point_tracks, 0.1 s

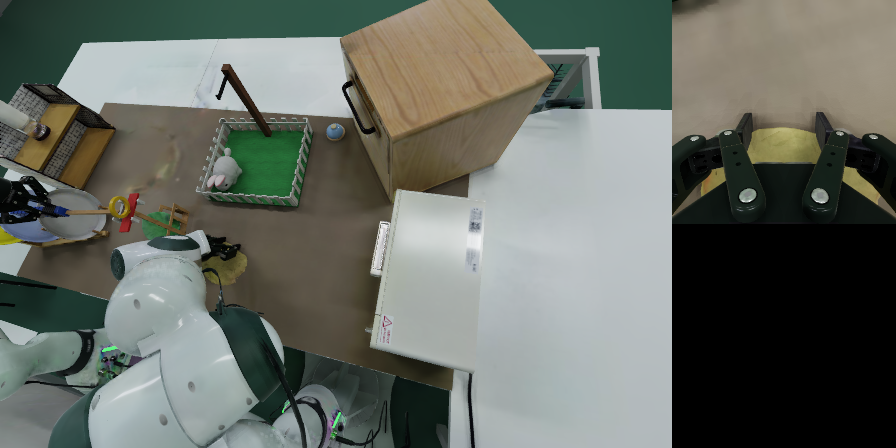R -348 65 906, 35 -7 93, 88 36 -30, 60. L -795 -36 769, 16 33 93, -8 94 -32, 21. Camera 810, -18 -33 -93
0: (201.1, 249.4, 0.794)
1: (221.4, 239.1, 0.918)
2: (239.9, 248.4, 0.894)
10: (-3.8, 192.2, 0.657)
11: (49.1, 218.1, 0.762)
12: (55.3, 204.3, 0.775)

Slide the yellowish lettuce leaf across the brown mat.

0: (198.3, 255.5, 0.791)
1: (217.6, 244.9, 0.916)
2: (237.0, 252.6, 0.893)
10: (-3.9, 192.3, 0.657)
11: (50.7, 214.5, 0.765)
12: (53.7, 207.9, 0.772)
